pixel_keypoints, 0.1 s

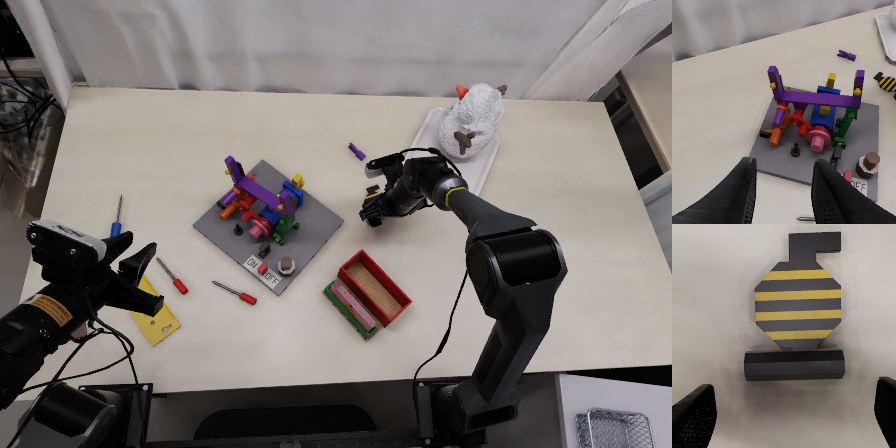R 113 -25 921, -17 28 95, 91 -33 26, 84. L -269 31 564, 26 -48 84, 91 41 -4, 29. Camera 859, 11 -41 -91

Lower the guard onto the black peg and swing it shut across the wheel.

R566457515526495513569471514 L231619500317544500288524500
